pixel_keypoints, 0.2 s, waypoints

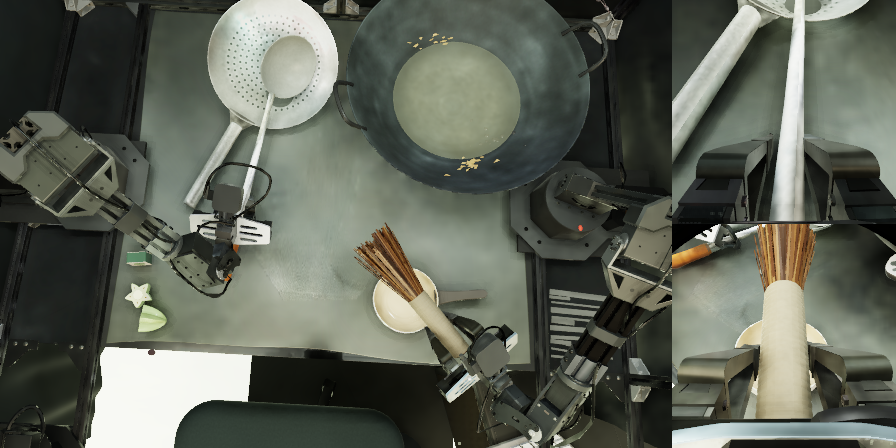R 176 173 877, -56 -59 58, 78 -61 14, 33. L -189 -49 1034, 12 -64 76, 99 15 -2, 17. Camera 1012, 1 -22 -98

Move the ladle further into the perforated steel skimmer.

R653729500597655503606644498 L391522500416466500400462500
